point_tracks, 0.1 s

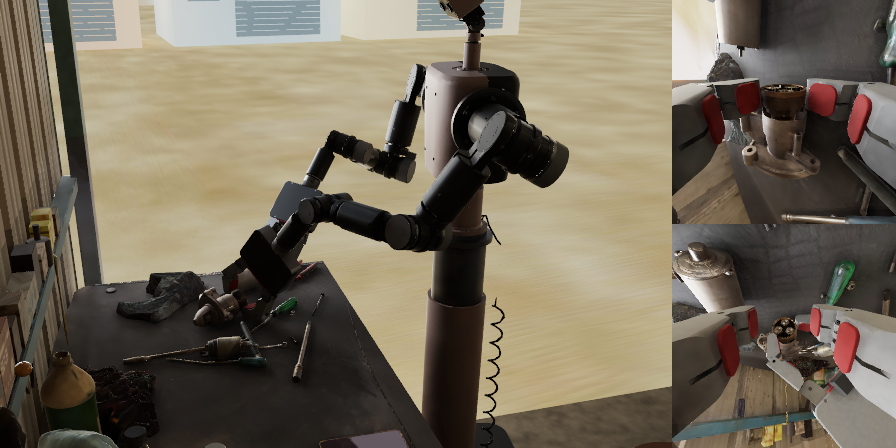R -192 134 1900, -44 88 -16, 73 24 -64, 75. L -257 205 1849, -48 56 68, 59 78 -22, 26. Base. Camera 856, 0 -94 -34
0: (284.9, 234.2, 1.920)
1: (253.3, 268.6, 1.930)
2: (276.7, 278.7, 1.869)
10: (256.4, 278.9, 1.768)
11: (243.0, 308.9, 1.844)
12: (233.3, 295.1, 1.854)
base: (0.000, 0.000, 0.000)

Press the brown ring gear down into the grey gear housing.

0: (284.9, 234.3, 1.920)
1: (253.3, 268.6, 1.930)
2: (276.7, 278.8, 1.869)
10: (256.8, 279.0, 1.768)
11: (240.8, 305.5, 1.847)
12: (236.1, 298.8, 1.851)
